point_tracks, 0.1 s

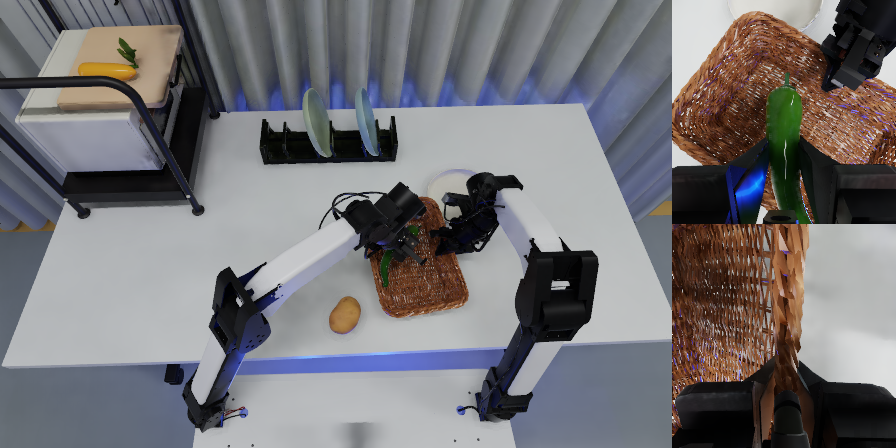R 248 69 957, -41 53 74, 90 9 43, 9. L 140 39 891, 37 17 91, 68 62 -39, 25. Camera 947, -2 -51 -86
0: (474.6, 226.5, 0.869)
1: (436.2, 253.0, 0.951)
2: (445.8, 253.7, 0.964)
10: (385.9, 233.9, 0.781)
11: (407.6, 248.5, 0.882)
12: (392.2, 235.4, 0.900)

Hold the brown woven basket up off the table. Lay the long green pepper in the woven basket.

0: (474.1, 226.5, 0.866)
1: (436.1, 253.1, 0.949)
2: (442.7, 253.7, 0.958)
10: (390.2, 234.8, 0.786)
11: (407.8, 246.4, 0.891)
12: (401.1, 240.6, 0.899)
